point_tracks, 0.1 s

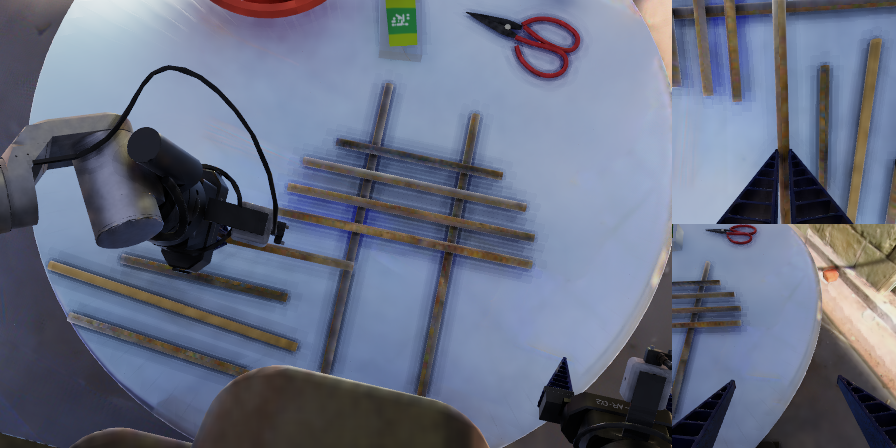R 316 173 998, 15 -53 84, 98 20 -4, 103. L -143 16 1100, 30 23 92, -22 96 -17, 11. Camera 1143, 0 -21 -98
0: (623.2, 451.2, 0.898)
1: (556.9, 362.3, 1.001)
2: (662.7, 384.8, 0.995)
10: (179.0, 214.1, 0.989)
11: (220.6, 248.8, 1.097)
12: (226.5, 225.2, 1.103)

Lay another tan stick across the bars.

0: (623.1, 451.1, 0.898)
1: (556.8, 362.2, 1.001)
2: (662.7, 384.7, 0.995)
10: (209.5, 217.9, 0.985)
11: (249.4, 248.0, 1.094)
12: (253.2, 232.8, 1.097)
